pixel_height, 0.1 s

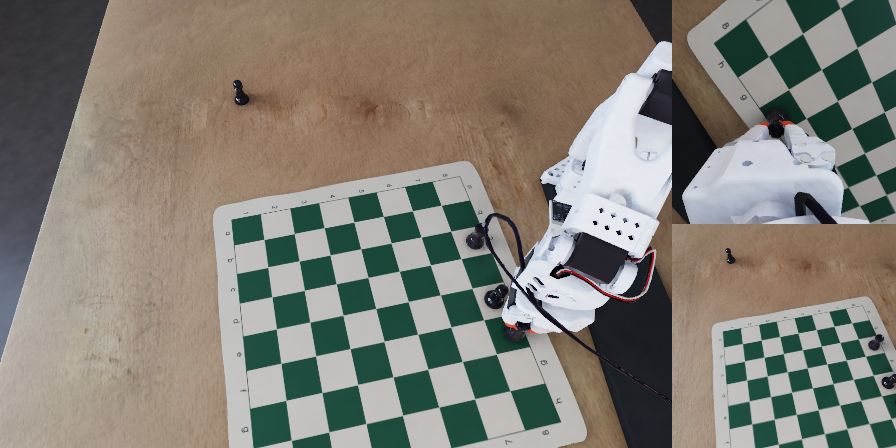R 176 461 136, 1 100 0, -94 1 35, 12. Camera 493, -2 88 48, 100 3 0

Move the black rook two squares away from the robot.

R513317048498500501494
